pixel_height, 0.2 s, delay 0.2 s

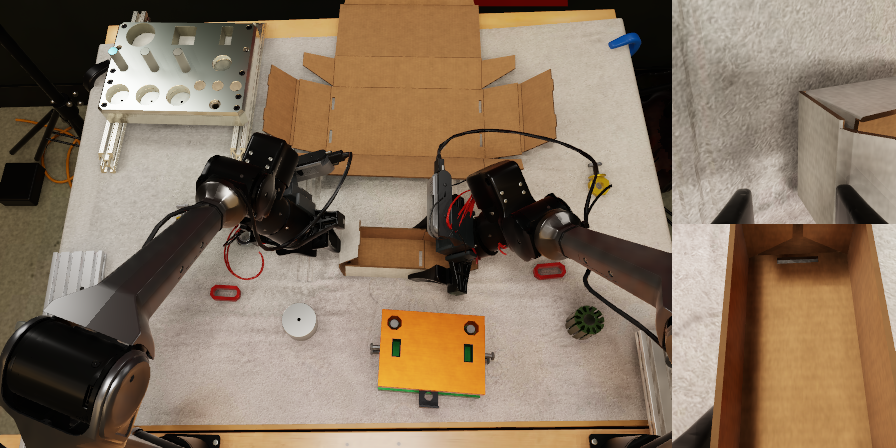R 69 832 283, -71 70 3, 5 1 100, 65. L -71 799 287, 45 89 -4, 89 -45 -1, 34. Camera 853, -6 93 37, 100 7 0

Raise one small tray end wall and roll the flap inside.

R418254021500500500497 L341244059502502495501
